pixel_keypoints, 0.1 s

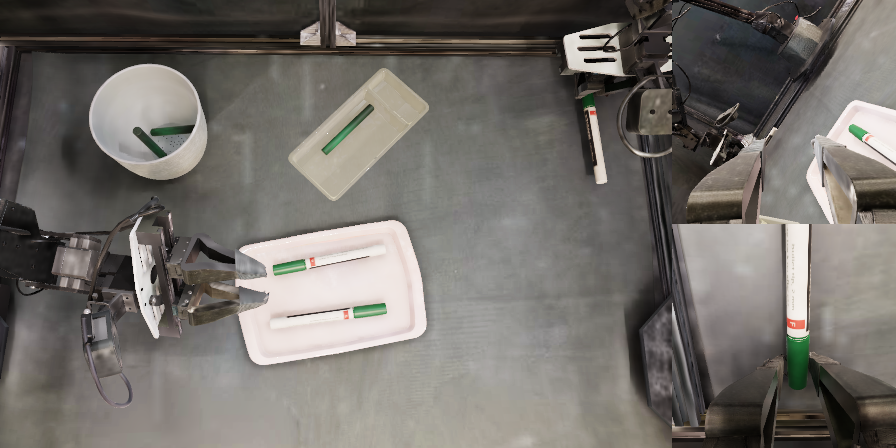R 327 -174 740, -1 27 96, -100 4 -2, 14. L -81 61 576, 99 14 -3, -9 76 65, 31. Camera 703, 1 -25 -97

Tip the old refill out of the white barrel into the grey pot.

R792229446750310455734307456 L305565500421618502421562497
